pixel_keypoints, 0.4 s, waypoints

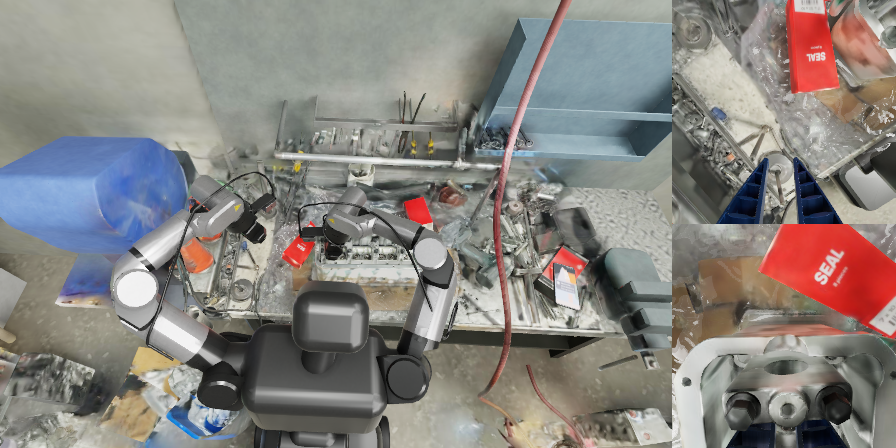R -17 99 1232, -18 51 84, 1 -86 52, 12. L -241 44 1121, 15 34 93, 78 53 -32, 20. Camera 1207, 1 -53 -85

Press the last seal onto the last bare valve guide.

R501521506495550508495542503 L407502500428528499417515501
